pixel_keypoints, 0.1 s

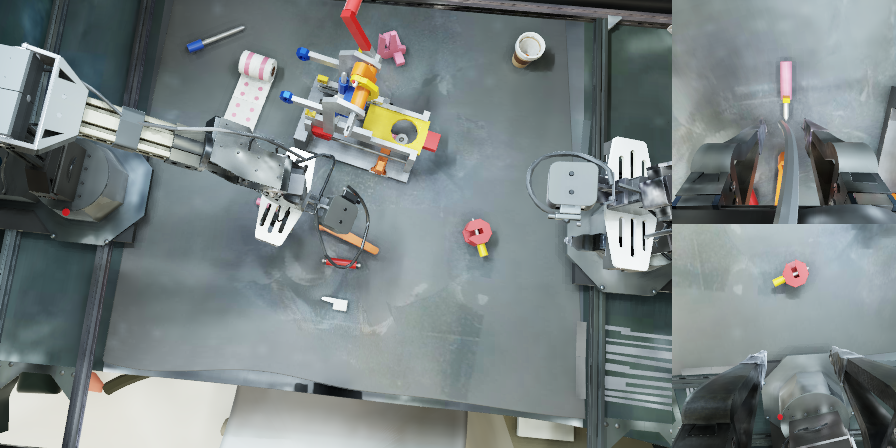R 312 -6 688, -24 16 96, 11 -98 19, 49. L -86 -27 892, -1 18 98, 35 -92 18, 31. Camera 919, 1 -19 -98

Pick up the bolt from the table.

R806468499733535499735455500 L442455521451461518442497519
